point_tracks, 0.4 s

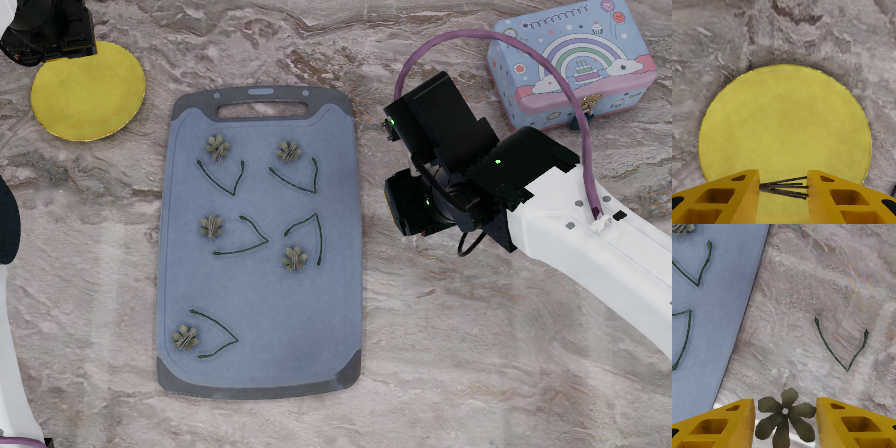R 93 -30 817, -14 0 99, 93 -34 13, 31. L -325 -212 926, -3 10 99, 98 -17 5, 24. Camera 871, -2 -36 -93
0: (456.5, 191.5, 0.698)
1: (400.8, 203.8, 0.814)
2: (444.9, 187.7, 0.821)
10: (31.2, 11.8, 0.806)
11: (85.5, 46.4, 0.927)
12: (49.5, 52.0, 0.925)

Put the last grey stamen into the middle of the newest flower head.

0: (419.0, 230.9, 0.690)
1: (369.2, 233.5, 0.805)
2: (408.9, 216.4, 0.811)
10: (32.2, 13.6, 0.810)
11: (84.9, 47.8, 0.930)
12: (52.3, 53.0, 0.929)
